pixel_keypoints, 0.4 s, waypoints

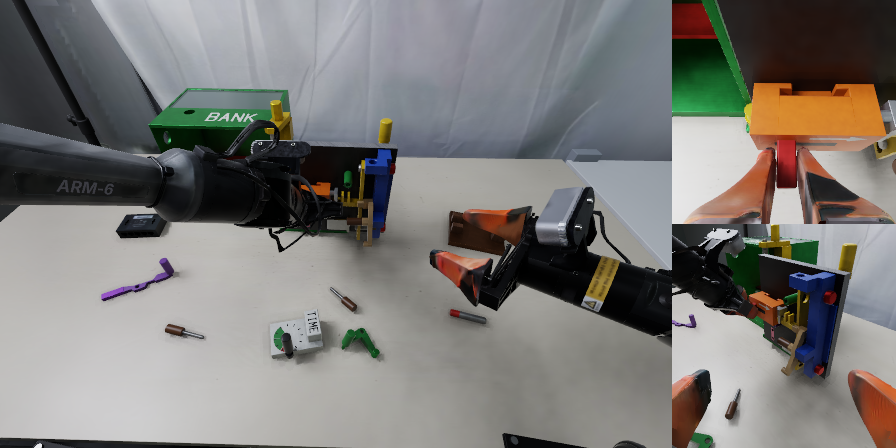R 163 17 397, -70 -30 64, 69 -48 53, 99. L -71 -27 533, 2 1 100, 100 4 -2, 12. Camera 481, 0 -72 -70

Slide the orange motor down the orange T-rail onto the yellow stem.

R734575500600558496645486503 L447472502466480501455479501
